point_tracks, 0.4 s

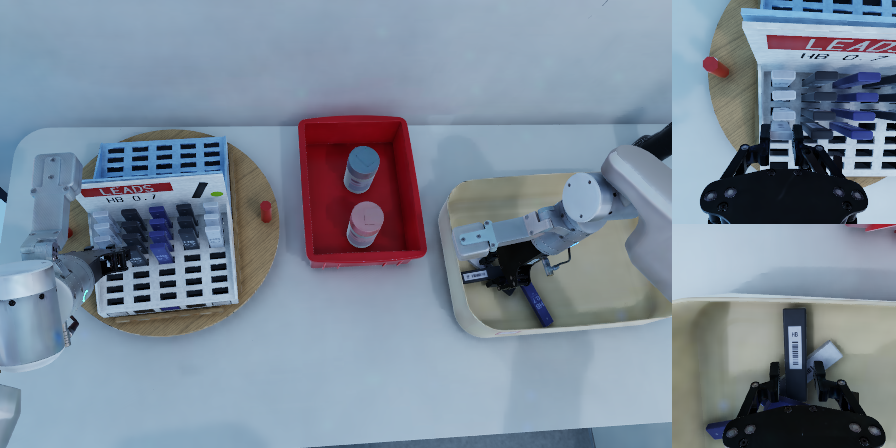R 249 74 897, -31 42 86, -19 -91 37, 31. L -307 38 732, -15 -16 98, 99 -9 13, 19. Camera 868, 10 -35 -93
0: (539.0, 240.9, 0.794)
1: (497.4, 285.7, 0.887)
2: (488.0, 255.6, 0.907)
10: (70.4, 276.7, 0.615)
11: (115.1, 252.1, 0.735)
12: (83.7, 255.1, 0.730)

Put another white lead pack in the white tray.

0: (537.7, 241.9, 0.796)
1: (495.9, 286.4, 0.889)
2: (486.8, 257.0, 0.908)
10: (71.8, 276.9, 0.621)
11: (111.4, 253.1, 0.740)
12: (89.6, 255.2, 0.736)
